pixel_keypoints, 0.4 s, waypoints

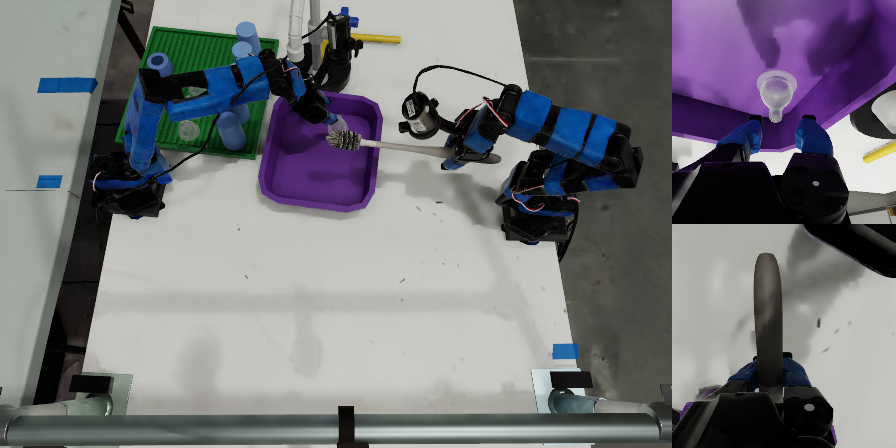R 181 -98 660, -19 24 95, -2 97 -25, 10. L -16 -198 709, 48 12 87, -34 -89 31, 24. Camera 672, 2 -33 -94

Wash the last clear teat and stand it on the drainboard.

R653357501612400499613418503 L460290539494315534502349532
